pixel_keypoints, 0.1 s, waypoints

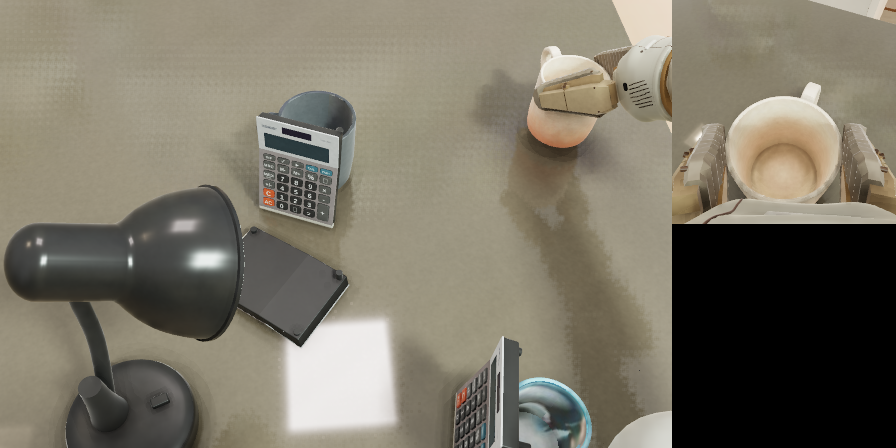R 298 -181 844, -47 -20 86, 83 -45 34, 93. Camera 671, 0 -59 -81

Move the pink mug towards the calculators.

R819285494717299504757266486
